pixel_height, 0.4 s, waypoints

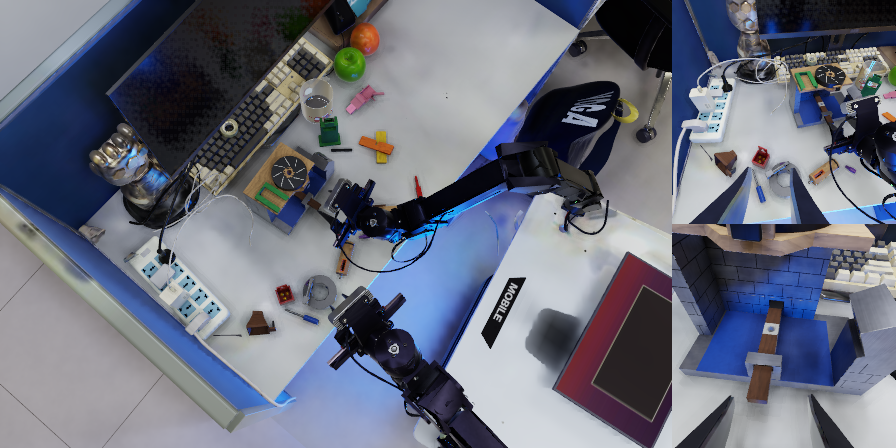R -18 1274 406, -79 43 45, 47 -5 88, 49. L 7 1042 145, -61 45 65, 73 0 68, 26. Camera 1332, 0 96 27, 100 0 0

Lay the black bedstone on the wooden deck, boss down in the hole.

R323206060500508511499 L340305291500500500501
